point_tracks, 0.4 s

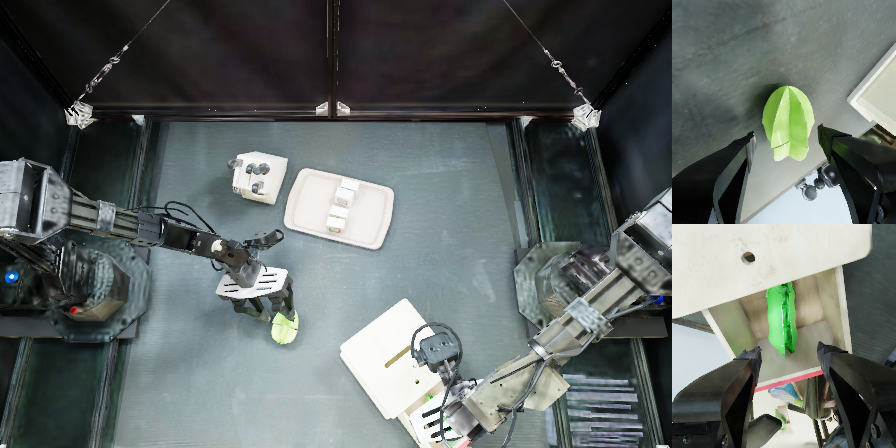R 187 315 832, 1 36 93, 93 -34 12, 41. L -112 181 980, 46 63 63, 86 -13 -50, 49. Camera 1016, 1 -37 -93
0: (465.8, 414.9, 0.720)
1: (432.4, 422.7, 0.828)
2: (466.2, 408.4, 0.835)
10: (243.1, 283.1, 0.904)
11: (292.9, 316.9, 0.963)
12: (264.5, 318.1, 0.996)

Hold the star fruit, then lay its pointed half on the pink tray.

0: (465.7, 415.0, 0.720)
1: (432.7, 422.6, 0.829)
2: (465.8, 408.5, 0.836)
10: (244.7, 286.0, 0.907)
11: (292.9, 319.9, 0.966)
12: (266.6, 320.7, 0.998)
